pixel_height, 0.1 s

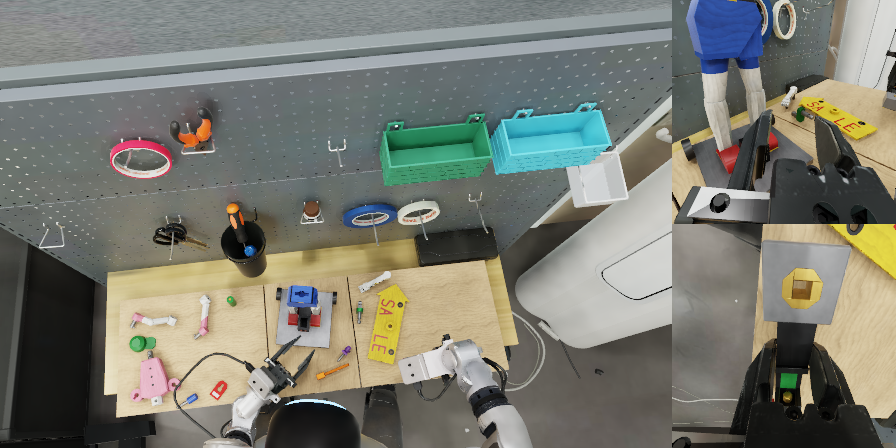R 231 1168 127, -9 99 7, -23 -9 97, 26. L -58 1122 151, 68 -8 73, 73 15 -67, 37. Camera 1257, 1 93 36, 100 -1 0

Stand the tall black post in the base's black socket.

R428353119534511519474 L316348155519520526510
